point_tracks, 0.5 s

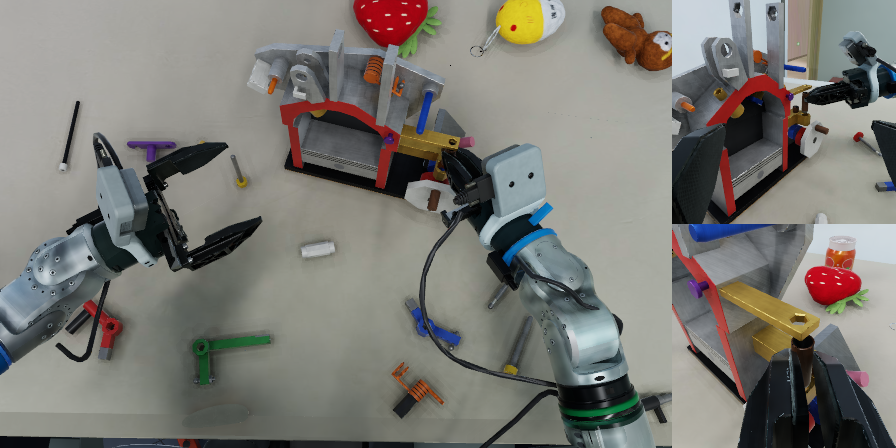R 128 -71 609, -43 -73 53, 90 -41 15, 12. L -97 -36 532, 89 -45 7, 45 83 -33, 81. Camera 663, 0 -36 -93
0: (521.7, 242.2, 0.546)
1: (441.9, 164.2, 0.607)
2: (467.4, 152.5, 0.612)
10: (116.0, 244.2, 0.524)
11: (254.6, 231.1, 0.516)
12: (212.8, 143.9, 0.549)

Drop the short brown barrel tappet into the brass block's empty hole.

0: (520.7, 246.7, 0.551)
1: (445.6, 167.3, 0.613)
2: (461.5, 159.9, 0.616)
10: (116.0, 244.0, 0.524)
11: (254.7, 231.1, 0.516)
12: (212.6, 143.5, 0.549)
